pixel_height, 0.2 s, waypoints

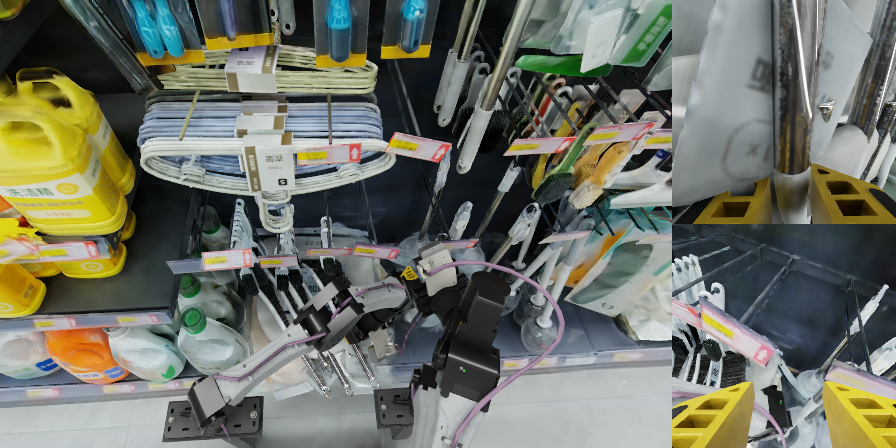R 166 660 363, -26 36 90, 90 -24 36, 43. L 47 1092 372, -51 83 -21, -69 -55 -48, 20. Camera 1245, 0 82 57, 100 0 0

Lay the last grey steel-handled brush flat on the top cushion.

R423267585500500500501 L344343155491497512480
